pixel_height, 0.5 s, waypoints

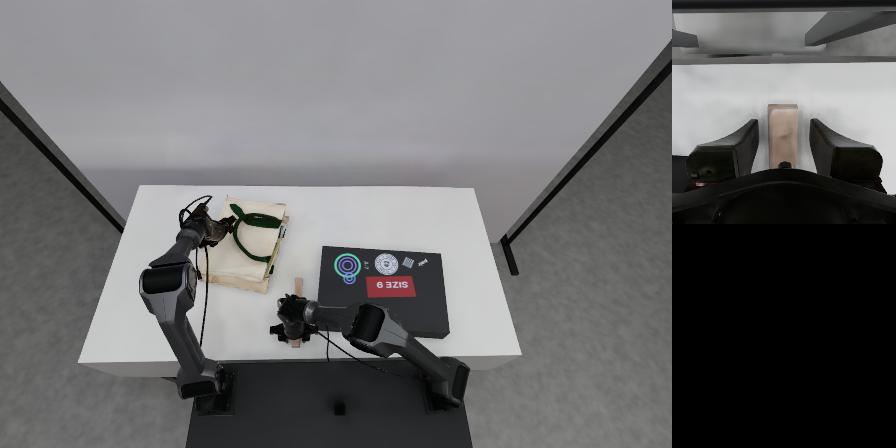R -97 1130 275, 0 99 -11, -100 -1 -1, 45. L -348 1020 593, 3 89 45, -76 31 -56, 45. Camera 1145, 2 85 53, 100 -3 0

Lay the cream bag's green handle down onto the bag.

R295334077500499499501 L217229210497500499501
